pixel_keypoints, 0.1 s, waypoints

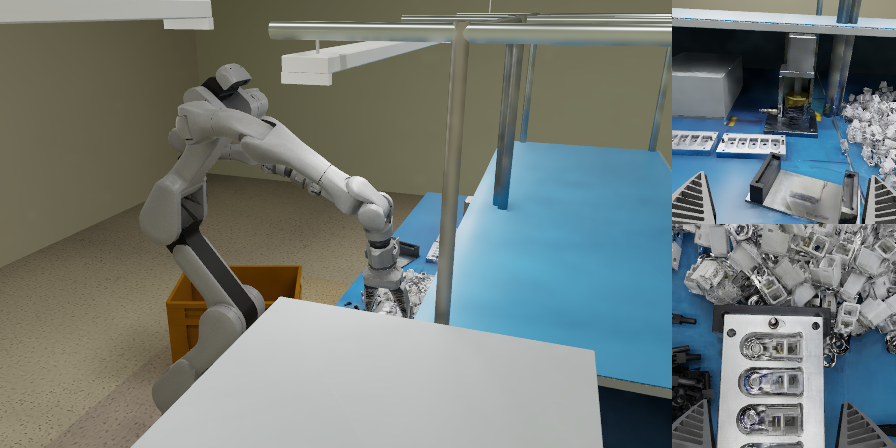R 143 247 1626, 13 84 53, 92 10 -38, 96. L 57 -85 2127, 87 45 -18, -34 30 -89, 119. Camera 848, 0 -94 -34

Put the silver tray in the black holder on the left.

R548585502533631501570641503
